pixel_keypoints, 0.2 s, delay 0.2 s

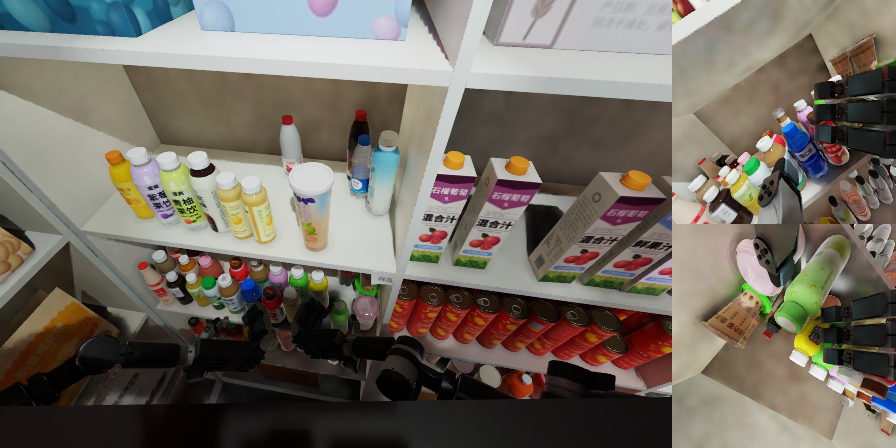R 12 270 864, 37 -61 70, 93 29 -24, 73, tips -112 -55 137, -129 -136 139, -105 -157 137, -80 -176 129. L -285 262 795, -26 -65 71, 97 -19 18, 54, tips -110 61 134, -116 122 135, -92 142 135, -67 159 128. Base. Camera 951, 0 -68 -74

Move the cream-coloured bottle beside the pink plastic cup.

R487695521491633517517648519t500500500i501501500m501501500r500500500 L397708500408638499384647501t500500500i500500500m500500500r500500500 B500500500
